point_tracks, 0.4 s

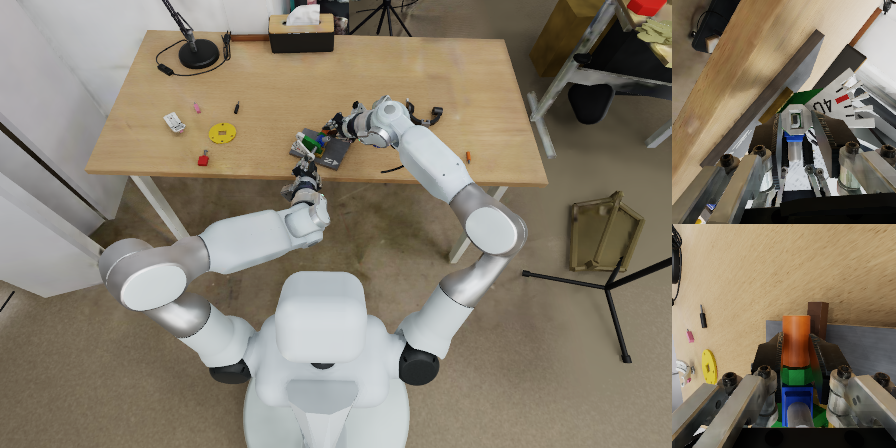R -30 -288 1101, -55 -14 82, 63 58 52, 20. L -80 -190 1051, -1 -66 75, -62 -58 -52, 23. Camera 877, 1 -48 -88
0: (348.9, 127.4, 1.003)
1: (322.1, 126.1, 1.091)
2: (330.3, 135.3, 1.111)
10: (306.7, 183.1, 0.961)
11: (304.1, 154.6, 1.039)
12: (313.8, 164.5, 1.062)

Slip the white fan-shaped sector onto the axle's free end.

0: (348.9, 127.4, 1.003)
1: (323.3, 127.4, 1.094)
2: (329.1, 133.9, 1.108)
10: (309.0, 180.6, 0.965)
11: (306.7, 153.6, 1.046)
12: (313.7, 160.8, 1.063)
